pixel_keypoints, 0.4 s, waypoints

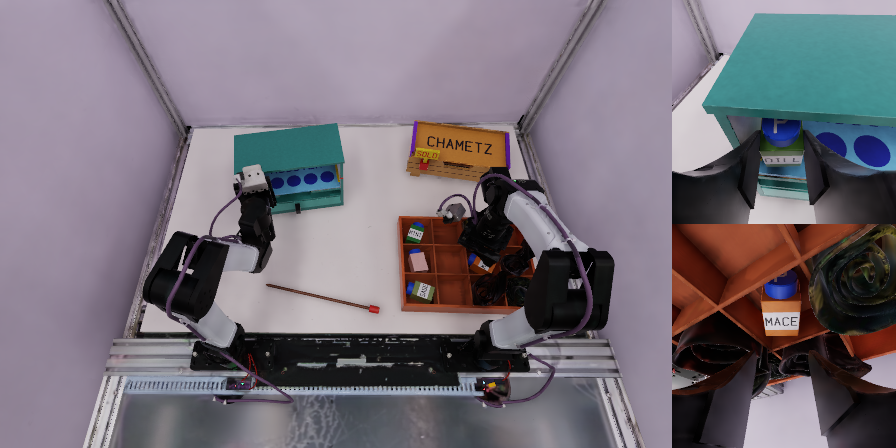R 391 76 933, 3 49 87, 55 -73 40, 51. L -216 -112 985, -25 -84 49, 97 -23 10, 38. Camera 954, -2 -49 -87

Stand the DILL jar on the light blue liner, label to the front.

R671511500647563498659527502 L427489506424432502417434507
